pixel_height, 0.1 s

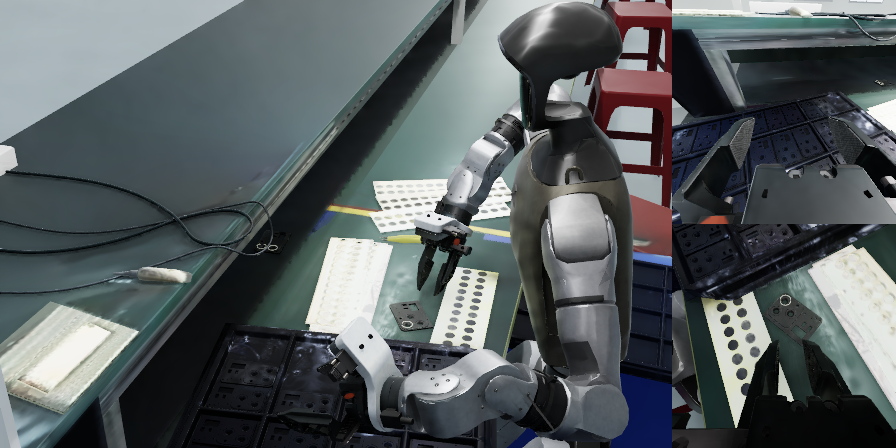R 149 729 1108, -38 76 -53, -79 3 61, 25. L -33 613 724, -83 31 46, 48 -1 88, 82. Camera 764, 0 49 87, 100 0 0

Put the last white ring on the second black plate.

R432273041499500504501 L306389152500500500500
